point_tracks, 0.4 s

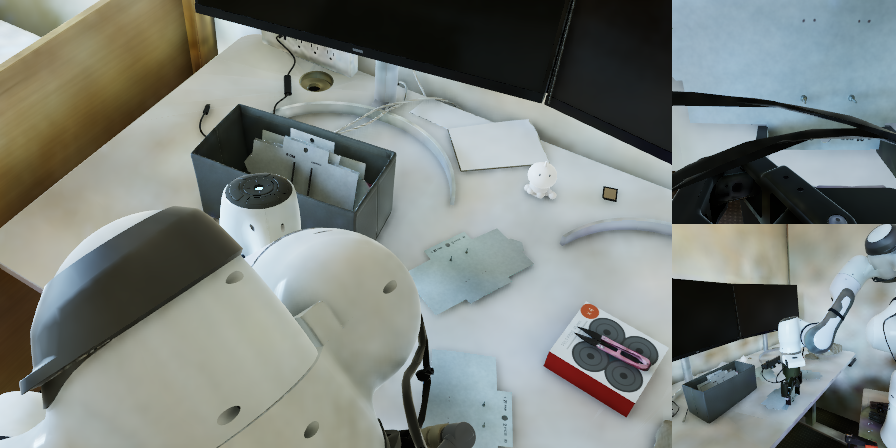R -93 198 1022, -4 68 73, 90 34 -27, 79. Camera 915, 0 -67 -74
0: (265.7, 316.7, 0.934)
1: (236.5, 354.5, 1.035)
2: (300.0, 383.2, 1.009)

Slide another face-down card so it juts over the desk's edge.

0: (214.5, 282.2, 0.920)
1: (199.6, 323.1, 1.024)
2: (251.9, 350.9, 0.994)
